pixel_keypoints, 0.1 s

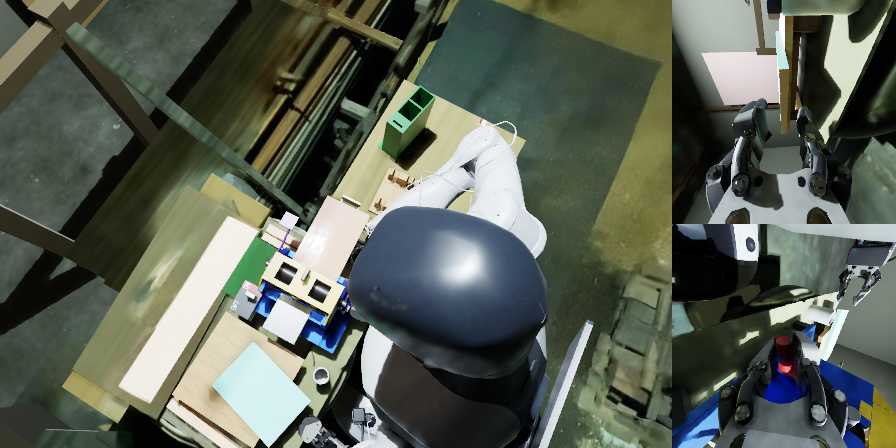R 70 254 1252, -22 90 38, -30 31 -90, 20. L -74 511 1162, -78 -56 26, 6 35 94, 37. Camera 1337, 0 -31 -95

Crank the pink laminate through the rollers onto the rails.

R534586498525638495522645501 L508846500472797502469800496
